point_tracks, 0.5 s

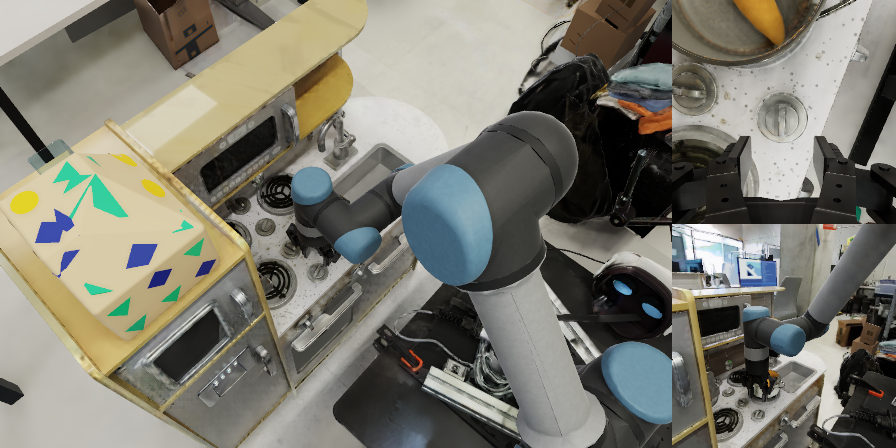R -44 74 1189, 0 50 86, 90 37 -22, 42. Camera 1226, 0 -51 -86
0: (314.8, 230.2, 1.086)
1: (304.9, 250.8, 1.196)
2: (328.9, 261.2, 1.182)

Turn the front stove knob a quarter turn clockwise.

0: (315.5, 236.0, 1.108)
1: (305.6, 255.7, 1.219)
2: (329.1, 265.9, 1.205)
